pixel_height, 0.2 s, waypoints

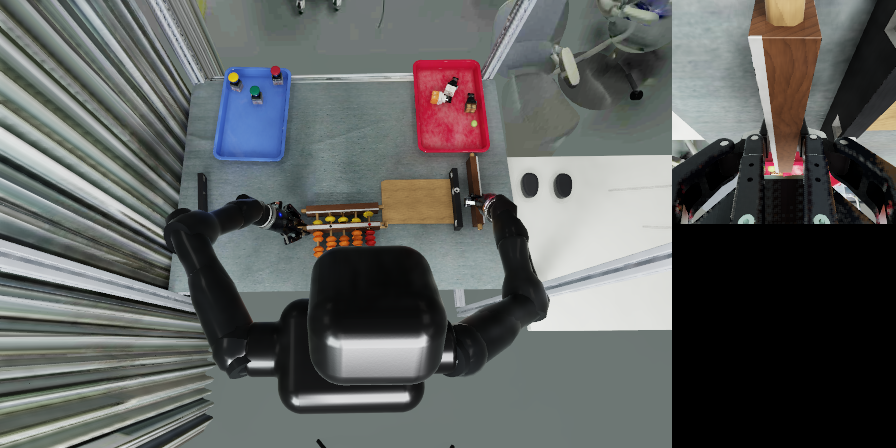R 447 1204 465, 0 84 55, -100 -1 0, 27. L -118 1220 358, 63 78 -2, -7 8 99, 21. Camera 1247, -1 96 30, 100 2 0

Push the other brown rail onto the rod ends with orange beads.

R481192082501499500473 L306230027500500500479
